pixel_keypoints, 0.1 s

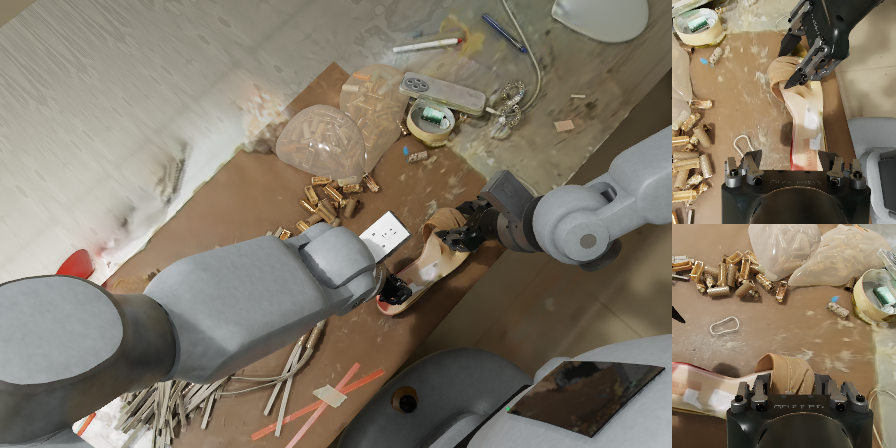R 186 -3 1021, -35 -3 94, 63 -74 22, 52. L 85 70 955, 31 6 95, 62 75 -25, 69. Camera 1018, 0 -31 -95

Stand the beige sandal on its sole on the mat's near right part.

R652503511595529509626469512 L523547508557587508529520507
